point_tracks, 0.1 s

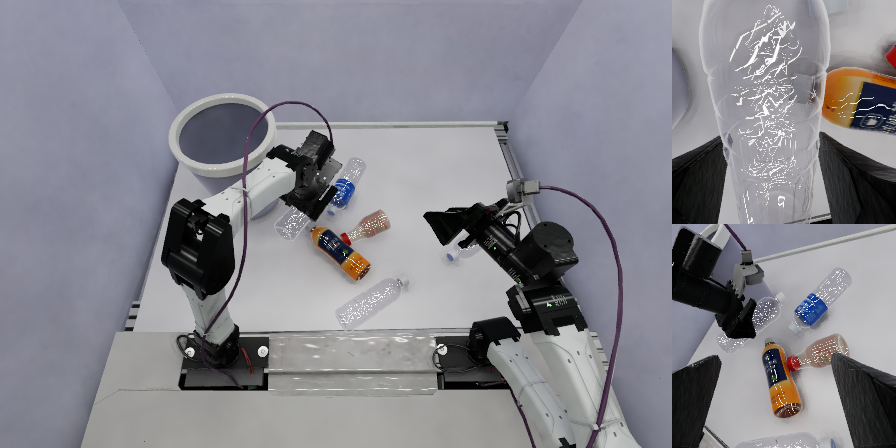R 219 -24 661, -54 -71 45, 73 -12 67, 86. L -86 -38 864, 6 19 98, 82 55 -15, 65. Camera 851, 0 -49 -87
0: (486.8, 256.3, 0.606)
1: (428.9, 214.8, 0.625)
2: (455.2, 209.7, 0.696)
10: (295.8, 198.0, 0.747)
11: (316.6, 218.7, 0.858)
12: (291.2, 201.4, 0.871)

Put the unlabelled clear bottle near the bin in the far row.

0: (486.8, 256.3, 0.606)
1: (429.0, 214.7, 0.625)
2: (455.2, 209.6, 0.696)
10: (300.3, 174.8, 0.783)
11: (309.9, 189.8, 0.902)
12: (295.7, 183.5, 0.902)
